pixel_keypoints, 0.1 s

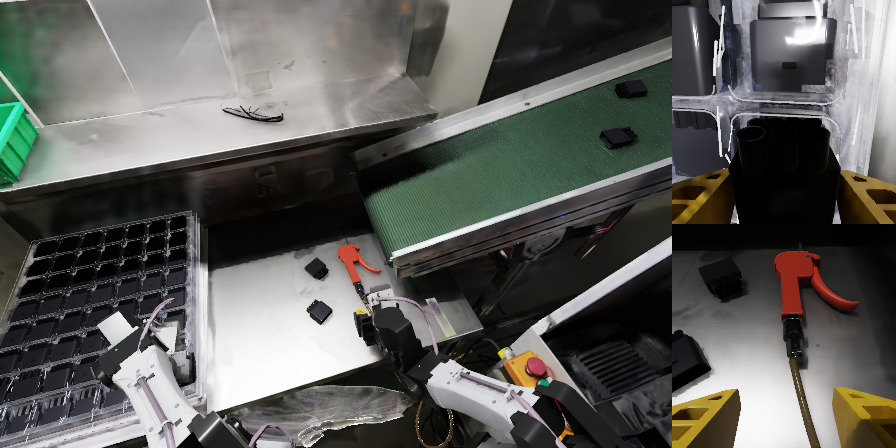R 87 207 801, -24 -30 92, 96 -23 18, 47. L -351 324 705, -18 52 84, 95 -12 28, 49. Camera 841, 0 -65 -76

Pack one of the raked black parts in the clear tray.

R555673500522634499549621501 L323716506360721506318737502
